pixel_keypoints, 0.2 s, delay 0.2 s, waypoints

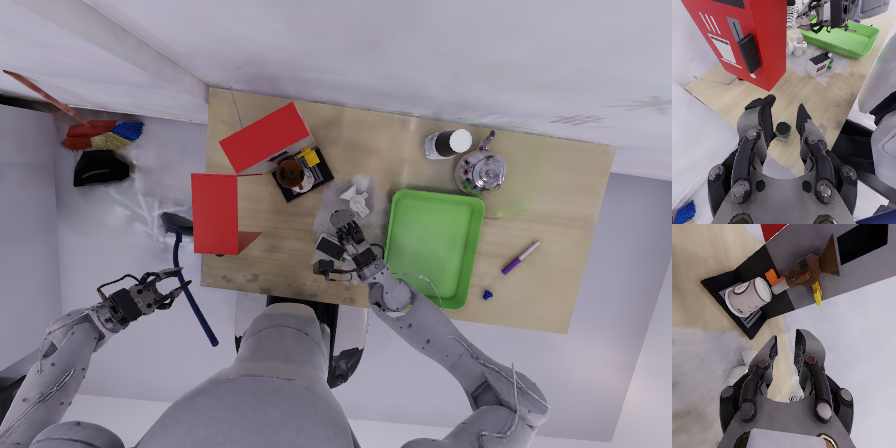R 0 -22 763, -55 -83 7, 28 -27 -92, 22. L -371 130 724, 84 -49 22, 46 87 16, 24. Camera 912, 1 18 -98

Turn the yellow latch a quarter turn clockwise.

R514517483491454463492453446 L300620499354593500343566499
